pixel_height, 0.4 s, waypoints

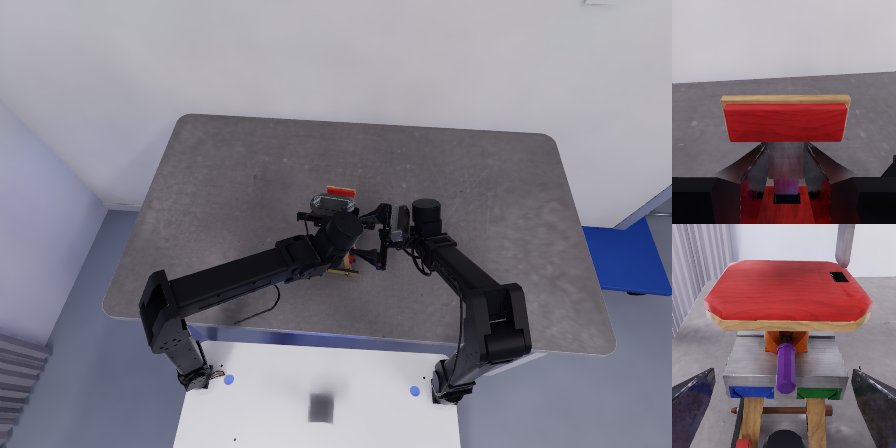R 51 801 433, -96 23 16, 16 -1 99, 86. L 12 706 474, 14 33 93, 99 1 -15, 22. Camera 973, 0 86 50, 100 0 0

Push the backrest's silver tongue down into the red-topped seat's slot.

R348235167500500499502 L340201268500500500478
